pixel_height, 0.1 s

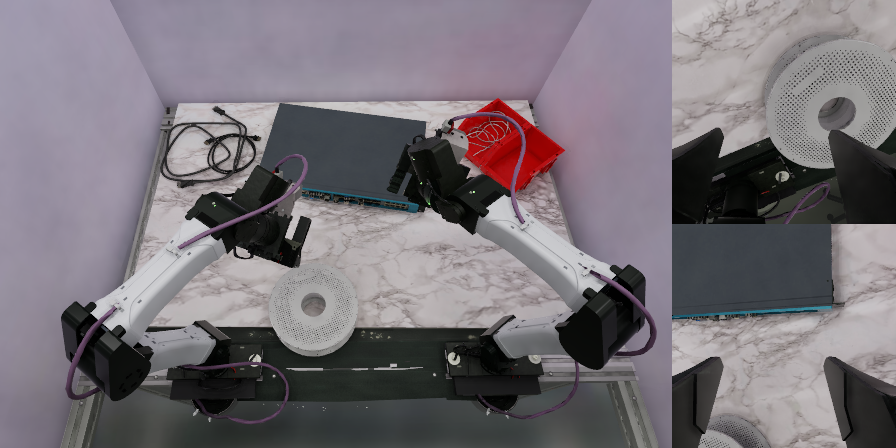R 163 746 499, -5 64 77, 94 30 -18, 87. L -123 790 362, 26 91 32, 91 -11 -40, 87. Camera 965, 0 88 48, 100 0 0

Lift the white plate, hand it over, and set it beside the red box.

L284268146477524509500
